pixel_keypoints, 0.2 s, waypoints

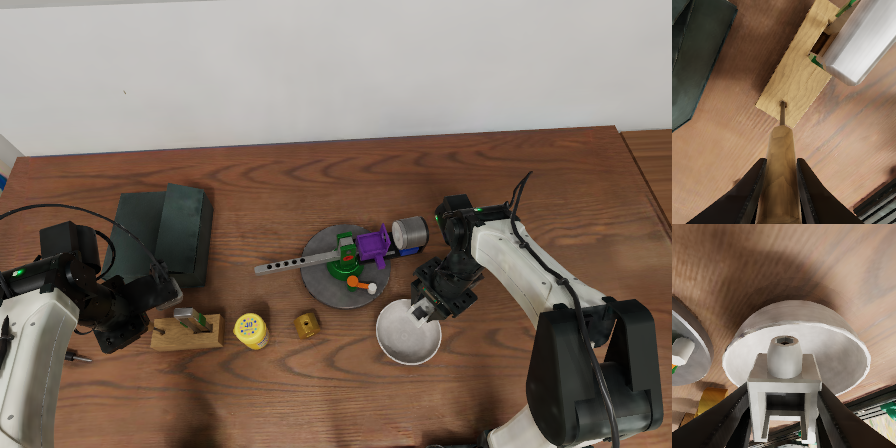R 167 160 740, -26 65 71, 61 69 -40, 36. L -337 168 670, -1 40 92, 57 76 -32, 19. Camera 819, -1 -48 -88

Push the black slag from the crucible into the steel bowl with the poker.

R619573501580613498597640504 L257620451301653462295634456
